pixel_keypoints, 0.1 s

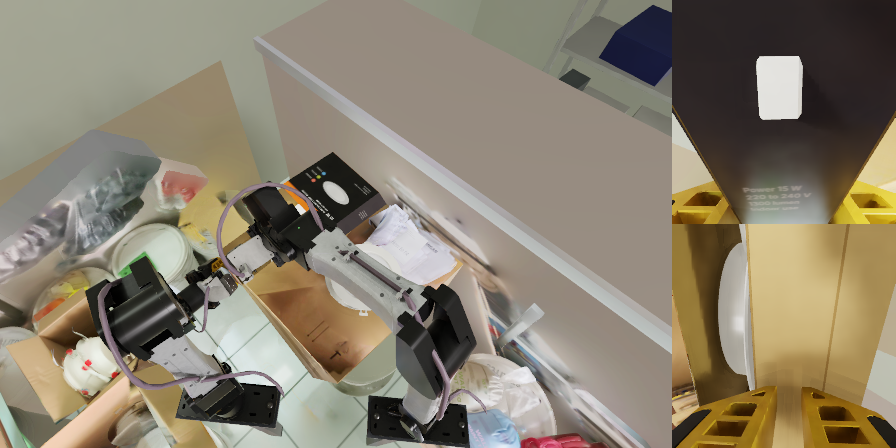R -153 29 791, -44 5 90, -57 -78 -24, 11. L -265 113 915, 57 -51 64, 50 84 22, 36. Camera 890, 3 -53 -84

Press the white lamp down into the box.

R482492514465506512460495516 L353614499399579497388557502
